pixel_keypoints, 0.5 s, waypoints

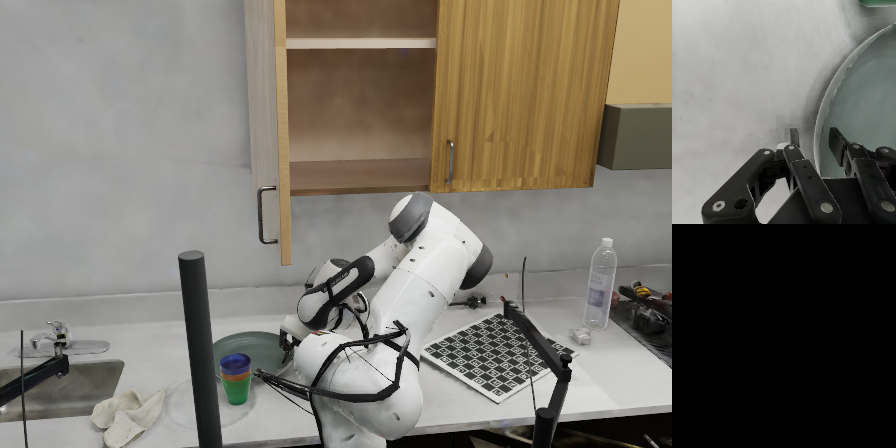R -121 378 1628, -40 82 41, -86 -49 13, 37. Camera 907, 0 -95 -32

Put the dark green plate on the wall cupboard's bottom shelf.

R471661505462716505447702505
